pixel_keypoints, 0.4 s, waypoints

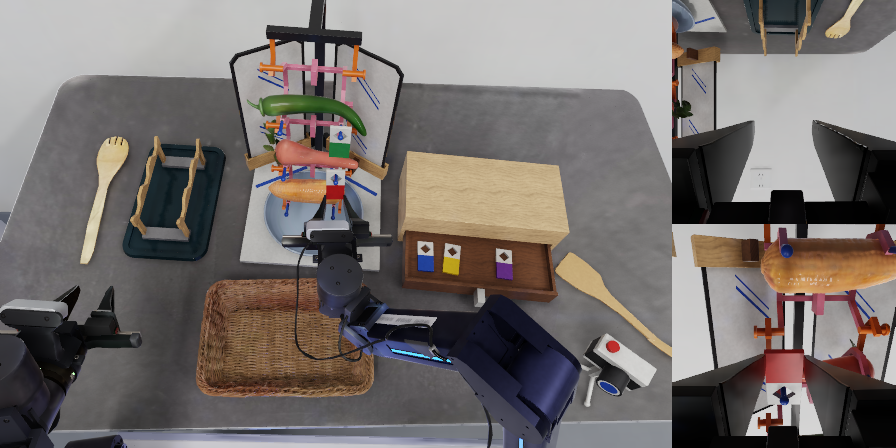R -1 -37 794, -3 -85 53, -100 1 -4, 29. L -322 93 632, -2 -59 80, -100 -1 -3, 39. Camera 860, 4 -48 -88

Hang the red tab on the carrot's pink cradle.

R502564501519468501482468500 L216718500233604500283605500
